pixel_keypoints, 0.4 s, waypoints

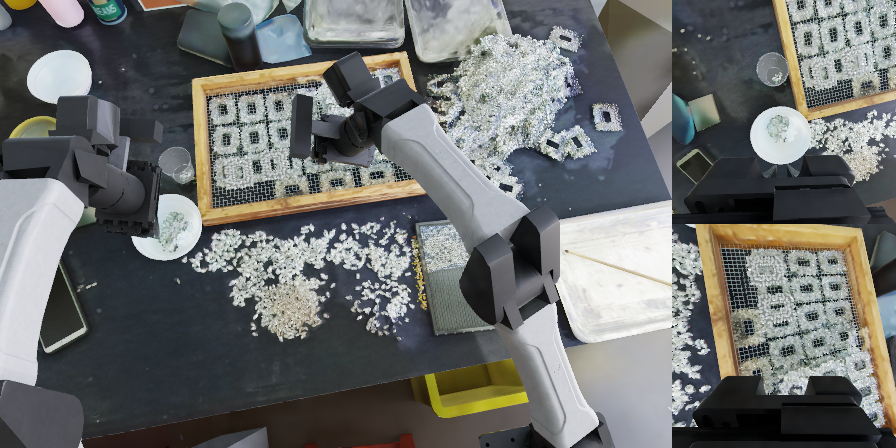R 26 -121 808, -38 11 92, 4 -99 13, 14. L -288 15 688, 3 13 99, 100 7 -4, 16. Camera 763, -1 -34 -94

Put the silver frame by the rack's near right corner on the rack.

R545373500514422498515383501 L274500500327516500303514500
